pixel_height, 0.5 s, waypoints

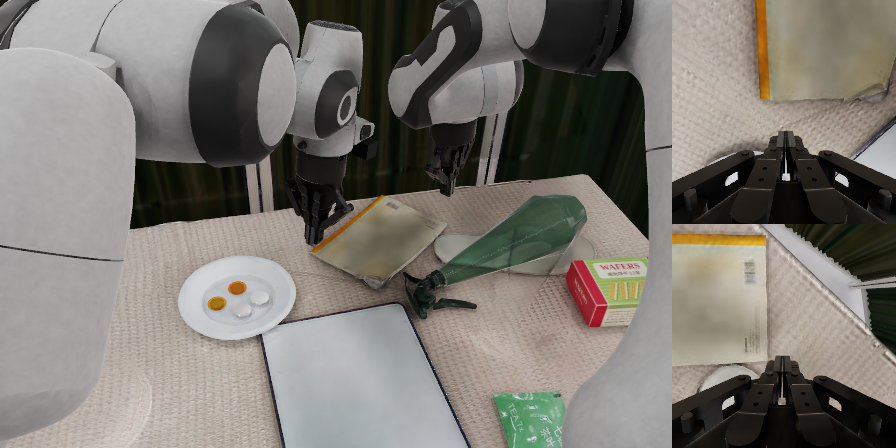R 196 648 920, 5 100 7, 63 -8 77, 1. L -35 652 791, -10 99 -13, 77 0 -63, 1. Camera 726, 0 62 78, 100 0 0

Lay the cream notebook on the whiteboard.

R447185075500499500499 L315232075501500499499
